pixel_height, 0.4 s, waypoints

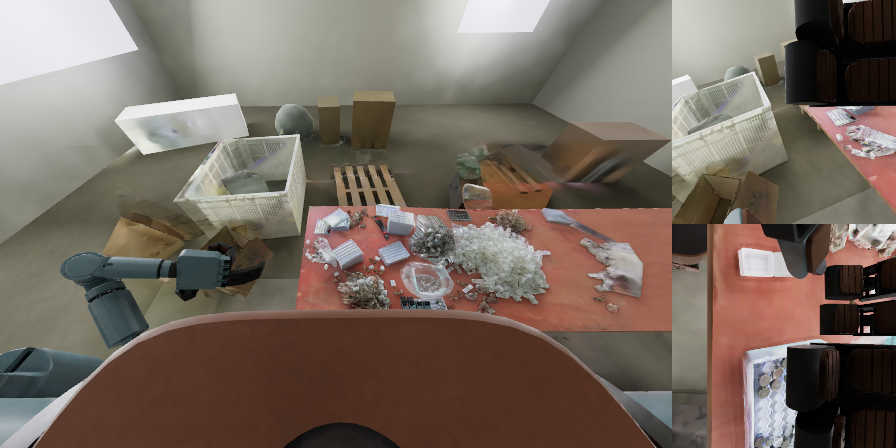R 272 823 221, 11 97 19, -40 22 -89, 10, tips -71 -81 100, -70 -102 106, -46 -108 101, -14 -82 62, 6 -92 53. L -364 547 298, -32 48 82, 95 11 31, 147, tips -81 47 121, -118 210 87, -92 222 82, -12 82 61, 8 92 53. Base. Camera 864, -1 77 64, 100 1 0

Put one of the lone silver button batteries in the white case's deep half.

R403311041500500500499t499500500i500499500m500500500r500500500l500500500 L226262318500500500499t501500500r500500500
